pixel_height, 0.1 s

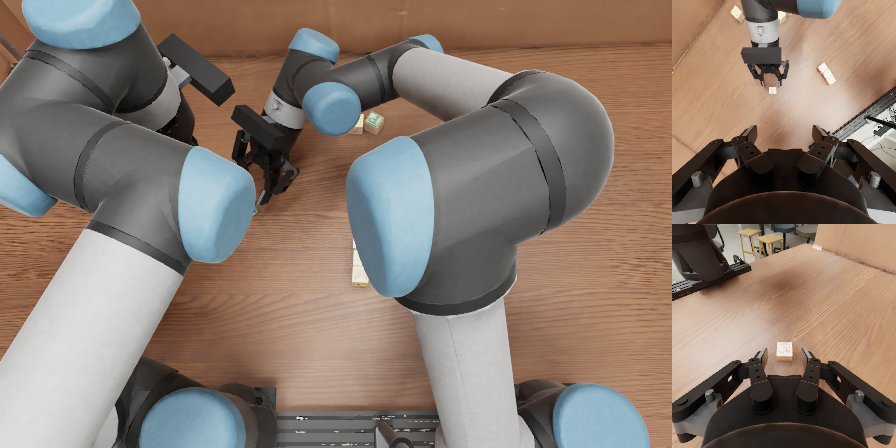R -196 851 396, -47 71 -53, -74 0 67, 53. L -213 585 299, 0 100 0, 74 0 -67, 85. Camera 916, -4 93 35, 100 4 0

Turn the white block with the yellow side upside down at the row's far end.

R249195050500500500499 L193171331
